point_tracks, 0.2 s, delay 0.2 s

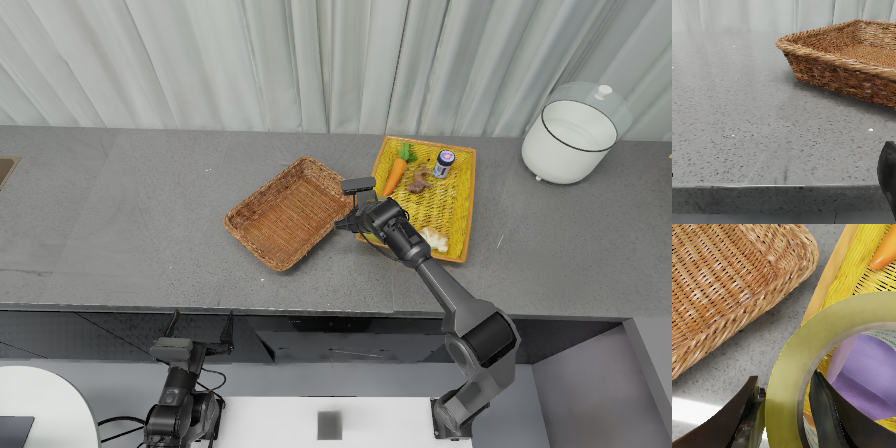R 65 -9 880, -12 -3 99, 98 -16 11, 21. L -299 210 820, 5 -74 67, 100 9 2, 116. Camera 874, 1 -53 -84
0: (373.9, 221.0, 0.761)
1: (354.7, 221.4, 0.878)
2: (371.2, 218.8, 0.882)
10: (185.5, 371.8, 0.740)
11: (233.3, 320.1, 0.821)
12: (172.6, 315.2, 0.819)

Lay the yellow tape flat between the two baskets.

0: (348.8, 249.8, 0.705)
1: (331.5, 246.2, 0.821)
2: (339.8, 243.2, 0.824)
